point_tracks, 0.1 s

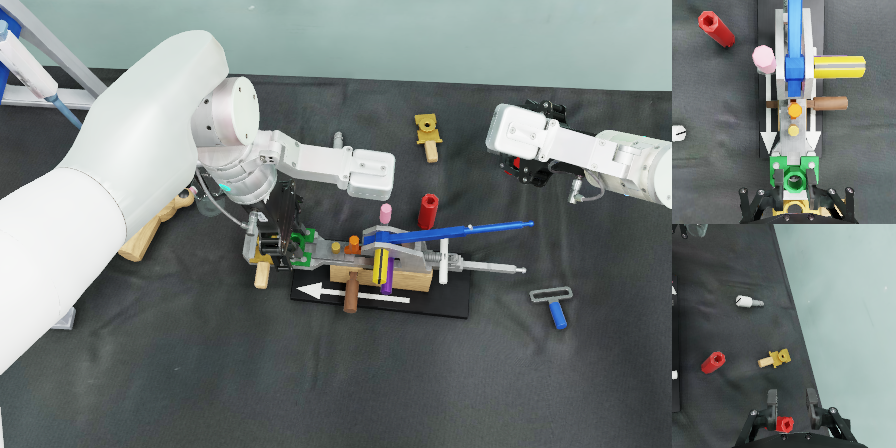R 189 -97 925, -53 -25 81, 24 -96 -13, 28. L -48 17 957, 27 45 85, -12 89 -43, 21. Camera 955, 0 -45 -89
0: (591.4, 156.1, 0.828)
1: (500.9, 157.3, 0.928)
2: (512.6, 115.1, 0.921)
10: (256.7, 187.9, 0.855)
11: (291.1, 254.8, 0.948)
12: (296.1, 222.9, 0.966)

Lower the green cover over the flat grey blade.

0: (591.3, 156.2, 0.828)
1: (500.7, 157.8, 0.928)
2: (512.7, 114.6, 0.921)
10: (258.0, 189.2, 0.854)
11: (293.4, 252.0, 0.950)
12: (297.1, 228.3, 0.963)
